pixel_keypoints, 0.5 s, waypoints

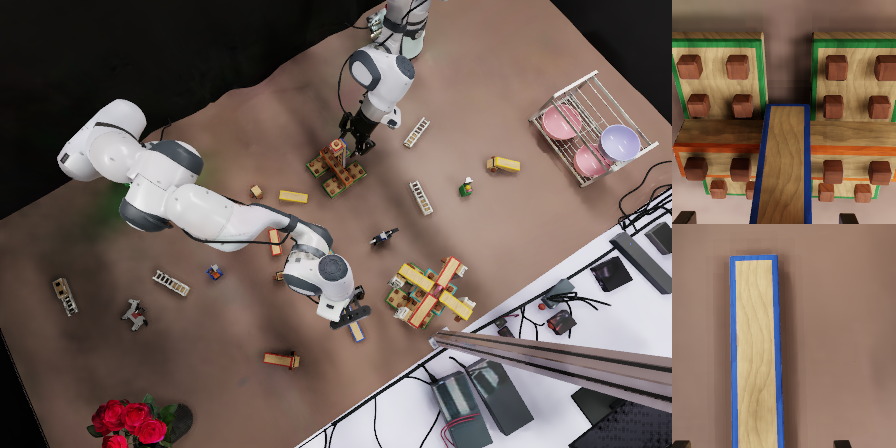R 26 265 1227, 9 46 88, -92 38 -10, 65. L 36 -256 1287, -42 47 78, 58 80 -16, 66. Camera 1329, 0 -23 -97

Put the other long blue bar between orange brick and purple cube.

R508616527525620525499639526 L524360514515408513501383513
